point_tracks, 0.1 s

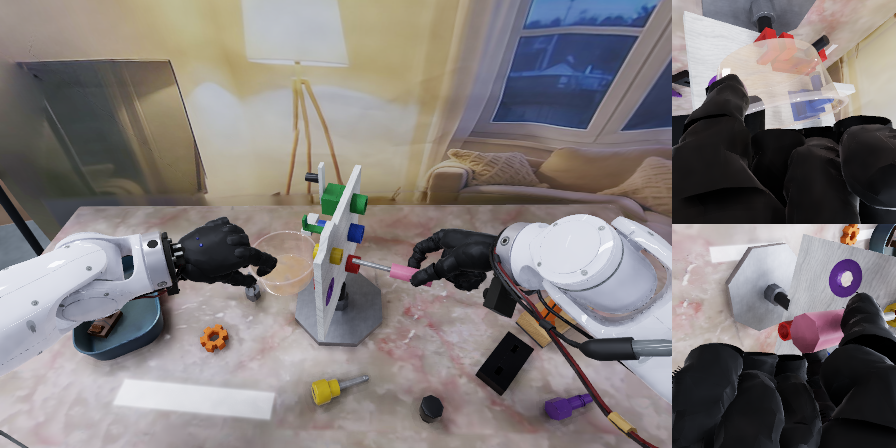R 121 75 562, -93 30 18, -17 7 -98, 17, tips -10 -134 178, -11 -167 180, -18 -134 104, -4 -136 98, 14 -135 95. L -122 92 601, 62 71 32, 62 -70 36, 0, tips 23 148 186, 17 160 175, 1 131 108, 14 131 99, 30 132 94. Camera 720, 0 -71 -71
0: (493.0, 249.7, 0.540)
1: (413.8, 270.0, 0.581)
2: (414.8, 274.9, 0.544)
3: (-0.010, -0.134, 0.178)
4: (-0.011, -0.167, 0.180)
5: (-0.018, -0.134, 0.104)
6: (-0.004, -0.136, 0.098)
7: (0.014, -0.135, 0.095)
10: (208.7, 227.9, 0.563)
11: (266.4, 274.9, 0.605)
12: (257.8, 284.2, 0.597)
13: (0.023, 0.148, 0.186)
14: (0.017, 0.160, 0.175)
15: (0.001, 0.131, 0.108)
16: (0.014, 0.131, 0.099)
17: (0.030, 0.132, 0.094)

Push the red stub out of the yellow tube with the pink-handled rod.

0: (487.9, 245.5, 0.544)
1: (410.0, 268.4, 0.573)
2: (410.4, 270.4, 0.554)
3: (-0.010, -0.135, 0.178)
10: (212.8, 227.8, 0.560)
11: (270.2, 275.2, 0.602)
12: (261.9, 284.4, 0.595)
13: (0.022, 0.148, 0.186)
